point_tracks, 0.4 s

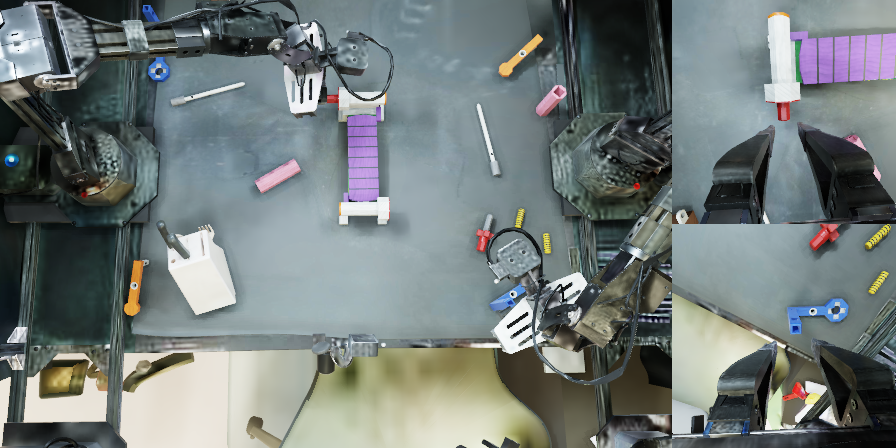R 290 135 894, -8 4 100, 85 -52 9, 35. L -26 -235 1002, 32 17 93, 0 98 -18, 23. Camera 1039, -1 -18 -98
0: (553.0, 318.3, 0.774)
1: (503.7, 317.6, 0.891)
2: (531.8, 299.4, 0.896)
10: (295.5, 62.6, 0.890)
11: (321.4, 103.5, 0.998)
12: (321.5, 81.2, 1.006)

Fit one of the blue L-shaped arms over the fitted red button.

0: (549.7, 317.7, 0.790)
1: (501.4, 316.2, 0.907)
2: (529.3, 298.2, 0.912)
10: (295.4, 62.8, 0.890)
11: (321.4, 103.6, 0.998)
12: (321.5, 81.4, 1.006)
